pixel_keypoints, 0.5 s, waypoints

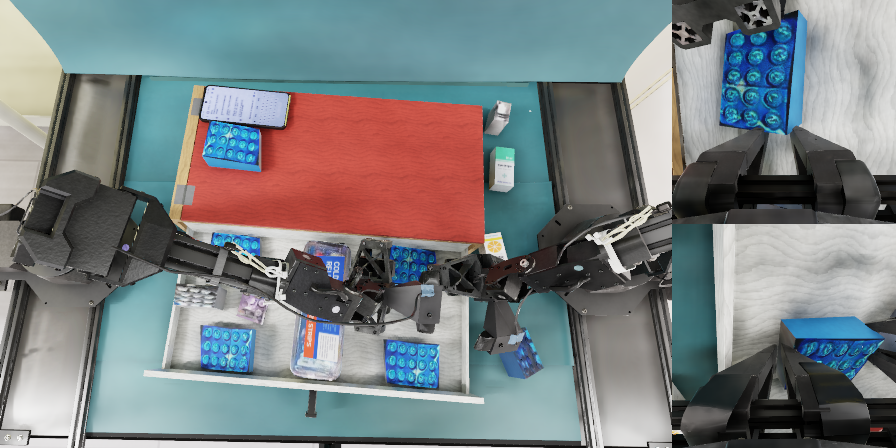R 190 96 787, -43 14 89, -90 0 -44, 0. L 88 94 777, 37 -5 93, -7 99 8, 18. Camera 806, 1 -28 -96

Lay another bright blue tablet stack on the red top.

R670574430612577431602578422 L519598429551592429552563430
